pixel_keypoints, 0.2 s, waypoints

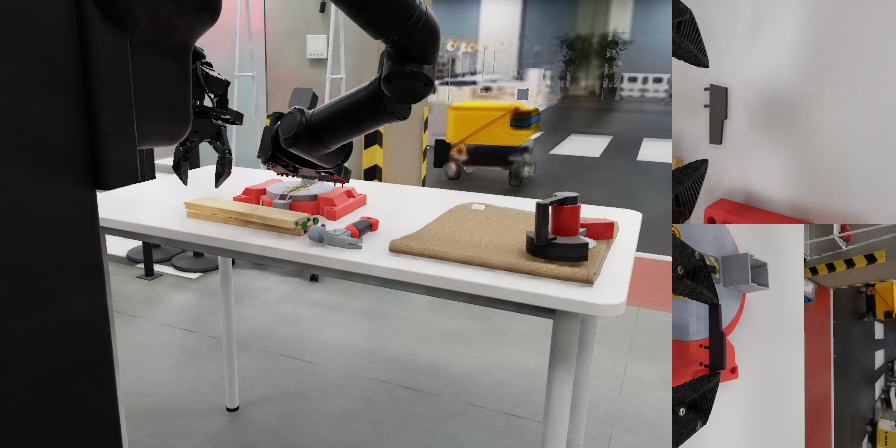R -11 -98 1378, 40 23 89, 89 12 -43, 65. L -315 -76 1440, -10 99 3, 92 11 -38, 83. Camera 349, 0 -96 -27

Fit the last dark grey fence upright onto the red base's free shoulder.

R471410500479433498509439501 L370374500382454501348448499
